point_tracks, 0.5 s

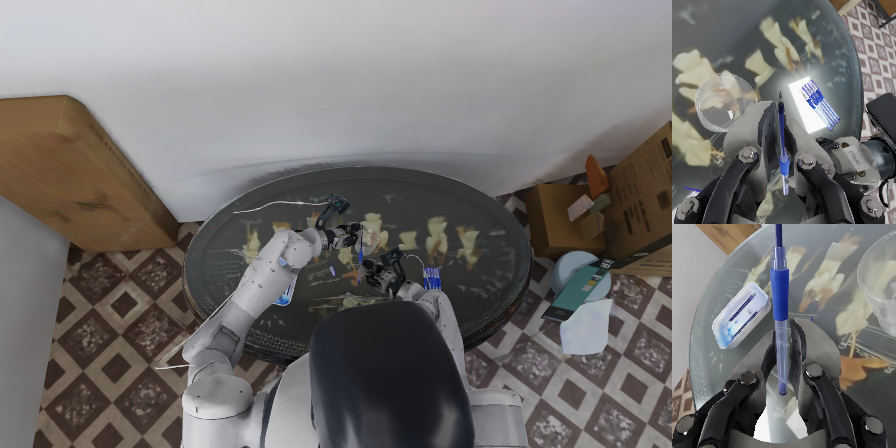R 81 133 1287, -76 -43 48, 63 -32 71, 8. L 73 25 1236, 78 -16 60, 61 35 -71, 3. Camera 1379, 2 -41 -91
0: (394.0, 286.1, 1.229)
1: (359.3, 268.5, 1.277)
2: (364.5, 265.0, 1.297)
10: (328.4, 239.5, 1.164)
11: (362.9, 233.7, 1.228)
12: (357.8, 230.8, 1.244)

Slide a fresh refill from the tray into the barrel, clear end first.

0: (394.0, 286.2, 1.229)
1: (360.0, 268.0, 1.280)
2: (363.7, 265.5, 1.294)
10: (328.4, 244.6, 1.172)
11: (362.3, 238.4, 1.236)
12: (358.0, 235.9, 1.251)
